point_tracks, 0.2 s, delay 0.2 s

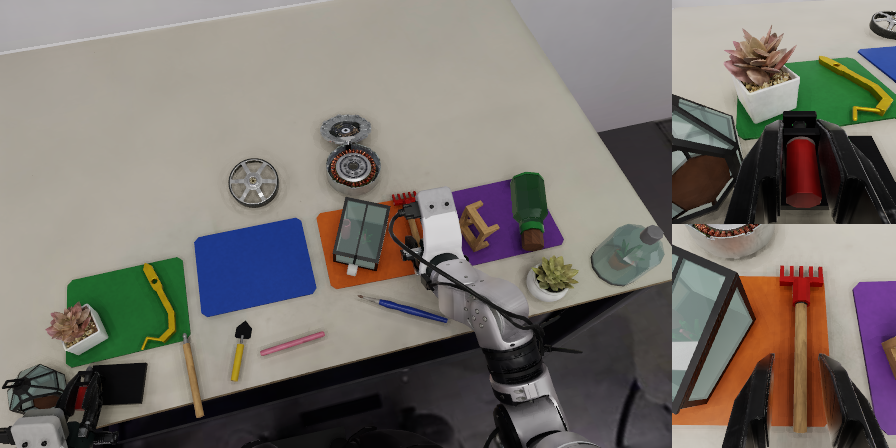R 130 22 751, -15 -37 92, 98 -18 9, 30. L -336 212 648, -5 -76 65, 100 -5 3, 20. Camera 712, 0 -48 -88
0: (447.4, 273.9, 0.641)
1: (403.9, 241.1, 0.748)
2: (434.9, 235.3, 0.753)
10: (57.6, 480.1, 0.570)
11: (101.0, 380.7, 0.648)
12: (71.0, 382.3, 0.647)

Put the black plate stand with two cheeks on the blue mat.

0: (447.3, 273.9, 0.641)
1: (404.0, 241.2, 0.749)
2: (434.9, 235.4, 0.753)
10: (49.1, 477.5, 0.556)
11: (86.3, 375.7, 0.632)
12: (70.8, 376.6, 0.631)
